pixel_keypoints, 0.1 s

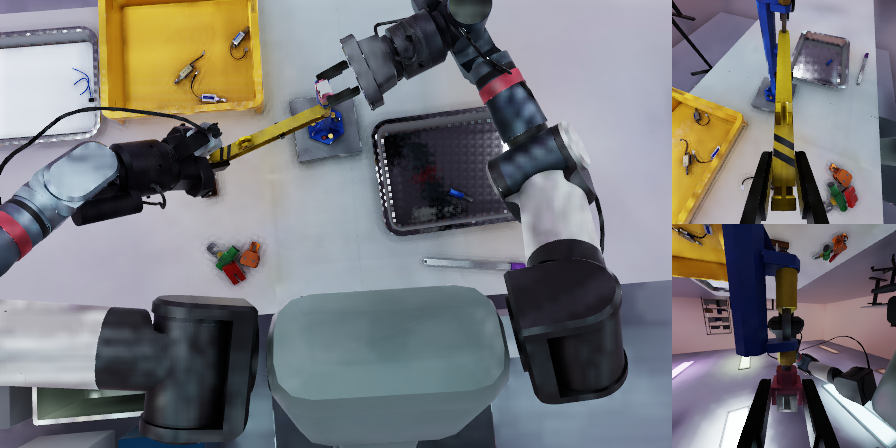R -16 -220 860, -90 42 11, 41 90 -10, 29. L -208 -121 941, 64 -22 74, 42 90 -10, 20. Camera 1138, 0 -11 -99

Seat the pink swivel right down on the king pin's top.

R555254509488296507493312510 L327414500388408501383393499
